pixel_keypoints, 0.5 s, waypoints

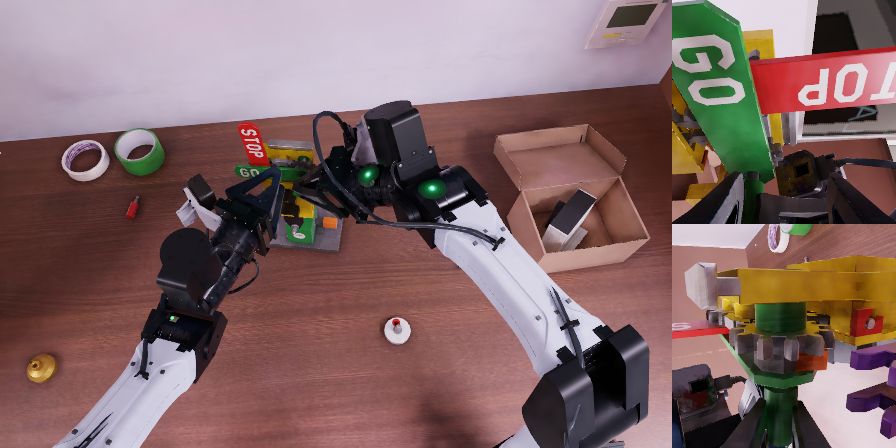R -47 -51 739, -82 0 58, 51 47 72, 13. L -86 -58 725, 47 -79 39, 0 -45 -90, 40. Camera 919, -2 -47 -88

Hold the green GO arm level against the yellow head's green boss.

R541445499465445505472456492 L381567501425446507430482510
